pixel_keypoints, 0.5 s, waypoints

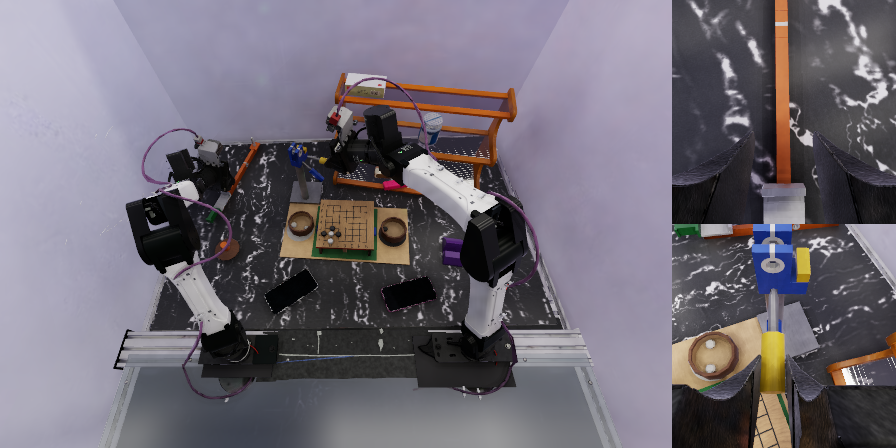R -20 -171 807, -83 -15 53, 42 -79 44, 17. L -371 -156 1014, 27 -45 85, 96 23 -18, 42. Camera 845, -4 -51 -86

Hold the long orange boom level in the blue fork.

R532407500491409504495402495 L380449557409436551391429552
